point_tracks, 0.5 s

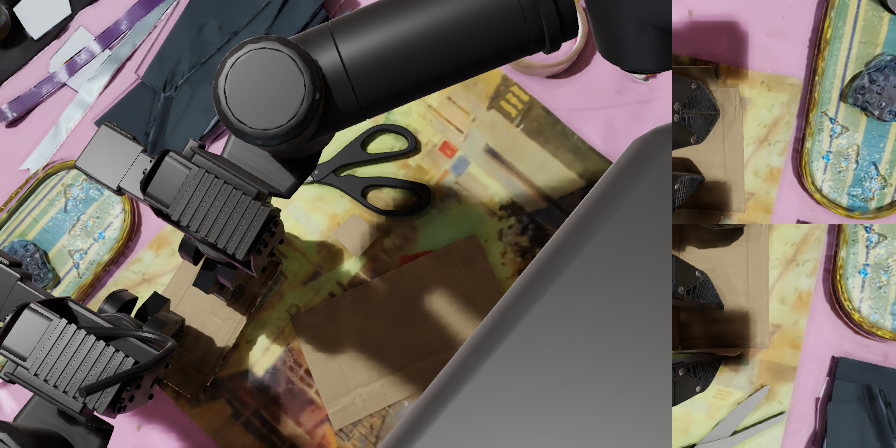R -88 31 892, -1 22 98, 52 -83 19, 42. L -161 103 865, 9 4 100, 48 -88 -1, 0. Camera 898, 0 -19 -98
0: (234.2, 230.4, 0.775)
1: (229.6, 282.3, 0.886)
2: (263.4, 229.5, 0.898)
10: (127.6, 343.8, 0.745)
11: (172.3, 322.5, 0.865)
12: (162.3, 340.9, 0.865)

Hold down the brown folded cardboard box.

0: (234.1, 230.0, 0.776)
1: (229.8, 281.2, 0.887)
2: (263.3, 229.2, 0.899)
10: (85.9, 315.1, 0.754)
11: (134.4, 296.1, 0.874)
12: (125.8, 314.9, 0.874)
